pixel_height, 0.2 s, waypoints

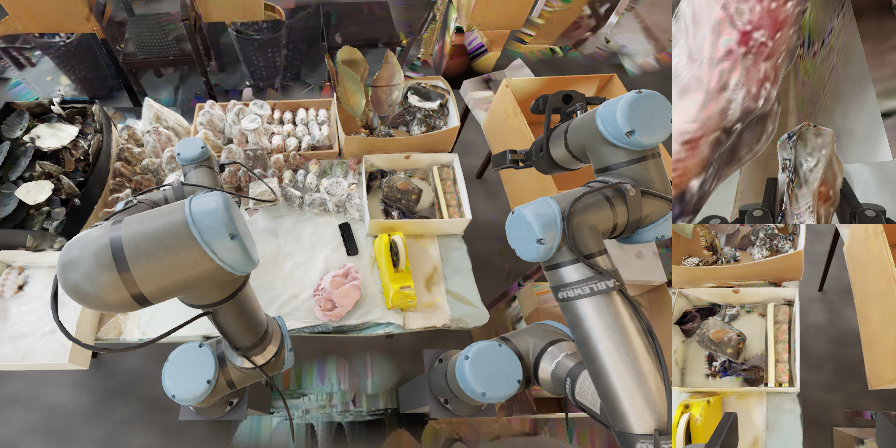R 384 625 482, 1 89 46, 100 -2 3, 88. L -323 994 558, 0 100 0, 98 0 21, 40. Camera 1032, 1 88 48, 100 -1 0

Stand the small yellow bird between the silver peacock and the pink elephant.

L222216054500500500460
